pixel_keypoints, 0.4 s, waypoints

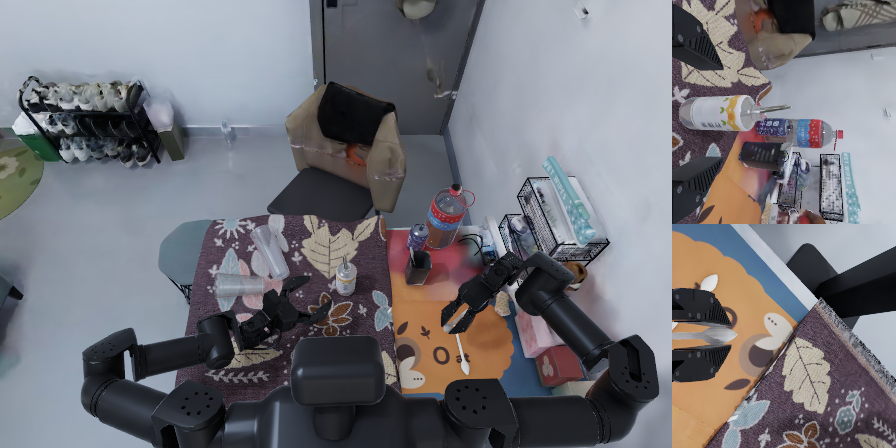R 319 285 1120, -35 74 57, -65 -63 42, 22. L -42 193 1191, 71 -40 58, 68 62 -40, 95. Camera 1245, 1 -55 -83

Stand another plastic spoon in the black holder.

R645585500611623497608613491 L455628500500618499473576502
